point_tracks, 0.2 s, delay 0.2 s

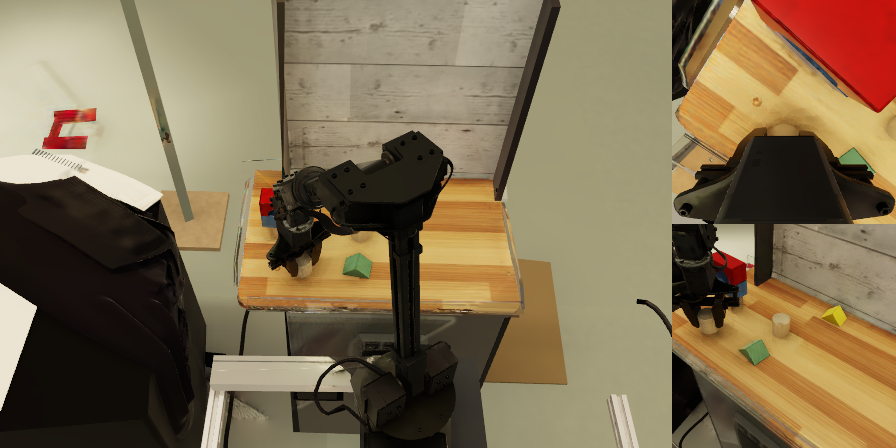R -49 53 935, 0 59 81, 81 -48 35, 28. Camera 809, 0 -60 -80
0: (297.1, 209.7, 0.839)
1: (287.1, 269.9, 0.927)
2: (315.0, 253.1, 0.944)

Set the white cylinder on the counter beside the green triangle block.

0: (295.9, 217.2, 0.846)
1: (295.0, 271.8, 0.939)
2: (306.4, 264.7, 0.946)
